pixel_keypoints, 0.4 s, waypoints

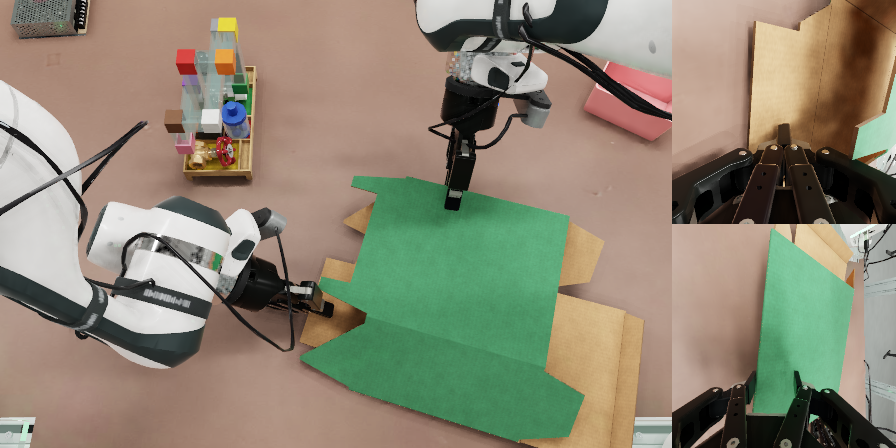R 173 -42 815, -8 87 49, -16 47 -87, 50. L -16 131 831, 76 36 55, 63 -20 -75, 0. Camera 834, 1 -40 -92

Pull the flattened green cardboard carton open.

R621357475604459477606491469 L421588509490621508480623512
